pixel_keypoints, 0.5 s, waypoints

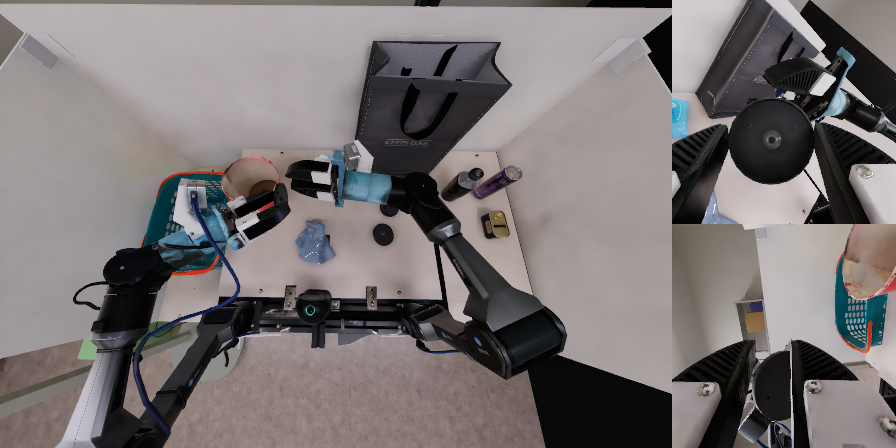R -86 -93 391, -99 -14 9, 3 37 93, 29. L -121 -46 382, 81 -49 32, 53 38 -76, 72. Camera 690, 0 -28 -96

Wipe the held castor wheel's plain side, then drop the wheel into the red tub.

R515454633464443673470453646 L402513628463498705449476625
